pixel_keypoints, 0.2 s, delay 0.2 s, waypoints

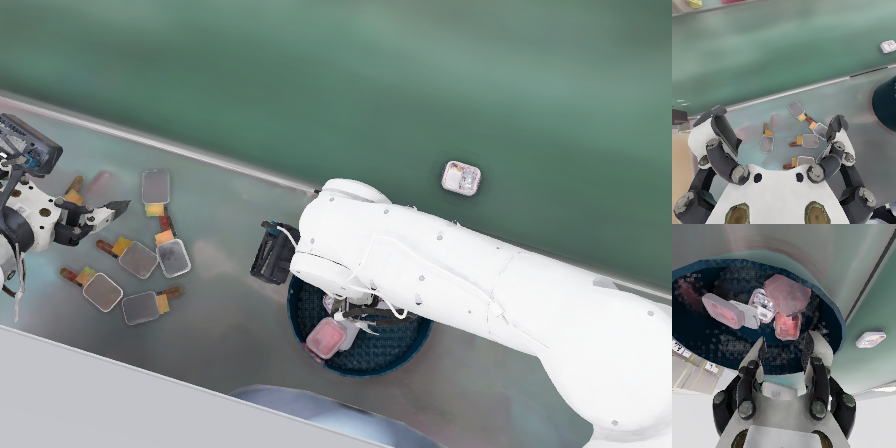R 43 74 1178, 13 25 96, 34 -92 19, 51. L -292 -59 1106, 43 -56 71, 85 52 -10, 120. Camera 1225, 0 -19 -98

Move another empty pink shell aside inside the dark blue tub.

R528564522529631521547556520
